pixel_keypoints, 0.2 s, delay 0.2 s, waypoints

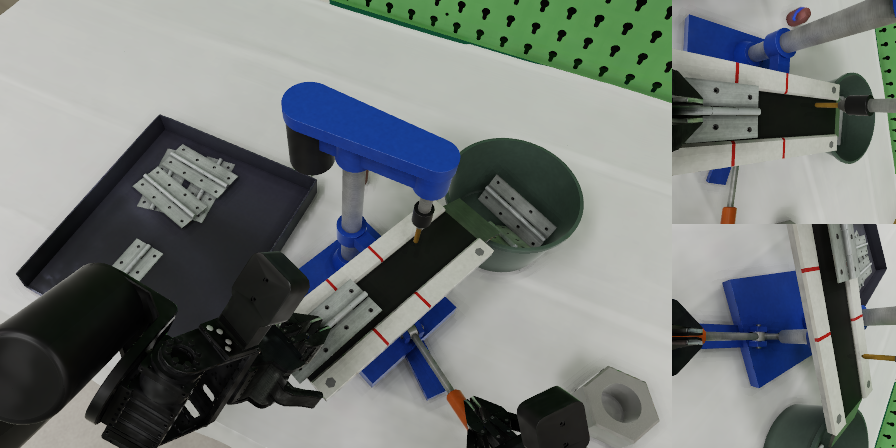R 163 221 627, -31 -27 91, 92 -34 21, 0. L -25 124 607, 55 -6 84, 67 63 -39, 7. Camera 772, 0 -52 -86

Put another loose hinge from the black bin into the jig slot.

R706877500 L409711520486678520475660515
